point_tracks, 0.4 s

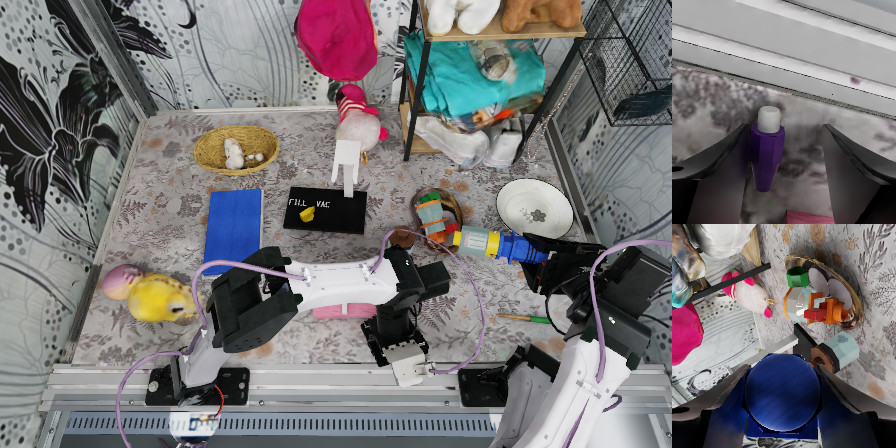R 353 44 729, 0 -45 89, -4 89 45, 42. L 107 255 811, 11 87 48, -96 22 -17, 48. Camera 852, -3 -50 -86
0: (562.9, 286.7, 0.622)
1: (534.0, 233.0, 0.715)
2: (525.1, 262.5, 0.743)
10: (385.5, 303.7, 0.754)
11: (372.7, 353.9, 0.806)
12: (404.2, 345.0, 0.817)

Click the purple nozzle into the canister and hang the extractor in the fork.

0: (563.1, 286.6, 0.622)
1: (531.0, 243.2, 0.725)
2: (528.2, 252.7, 0.734)
10: (384.3, 304.6, 0.754)
11: (381.4, 351.9, 0.810)
12: (392.4, 348.8, 0.814)
